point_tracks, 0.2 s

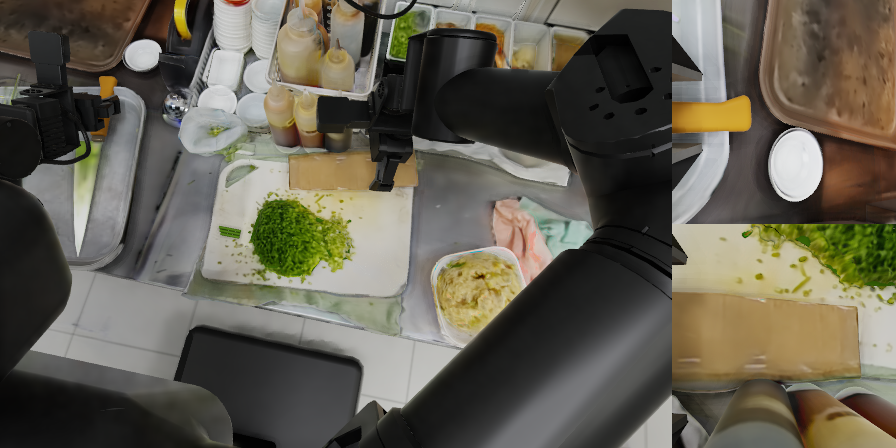R 65 -109 771, -20 30 93, -5 -95 30, 100. L -453 -235 823, -8 -43 90, 99 7 12, 47. Camera 753, 0 -30 -95
0: (394.7, 128.8, 0.659)
1: (375.0, 194.1, 0.753)
2: (370.2, 133.1, 0.789)
10: (69.2, 114.1, 0.716)
11: (117.8, 103.2, 0.827)
12: (80.6, 99.7, 0.819)

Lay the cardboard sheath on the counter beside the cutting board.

0: (390.8, 133.6, 0.675)
1: (371.9, 196.9, 0.769)
2: (367.4, 137.0, 0.805)
10: (56.0, 115.4, 0.680)
11: (108.6, 103.7, 0.791)
12: (69.4, 100.0, 0.783)
